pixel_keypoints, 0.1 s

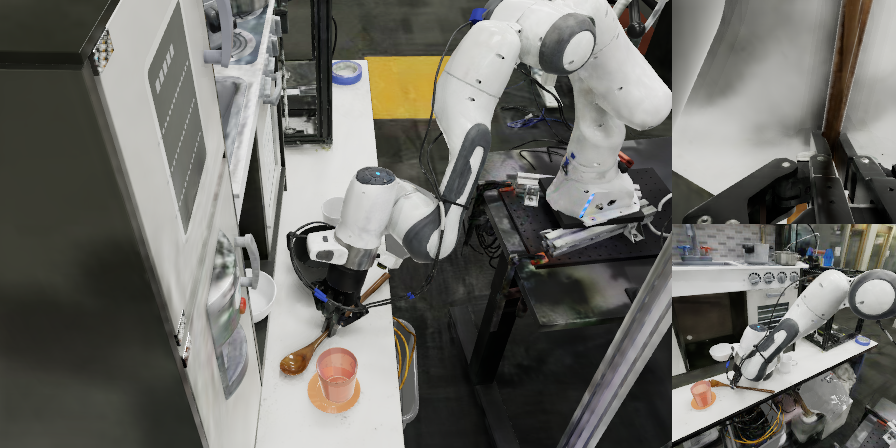R -12 209 1288, -24 86 45, 77 46 -45, 11. Camera 1069, 0 -71 -70

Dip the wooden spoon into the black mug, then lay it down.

R509583500490652498498660502
